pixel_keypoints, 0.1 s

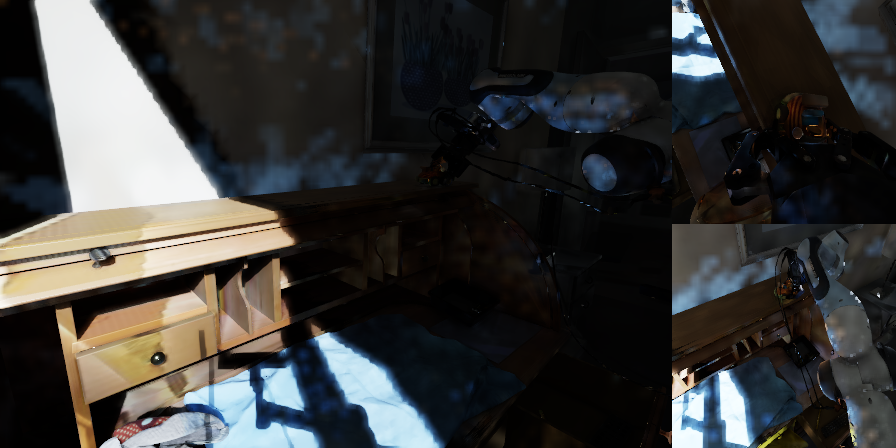R 318 -149 1055, -58 75 33, -23 -53 82, 81. Camera 722, -1 -98 -22

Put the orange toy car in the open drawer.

R639373462615426480607414450
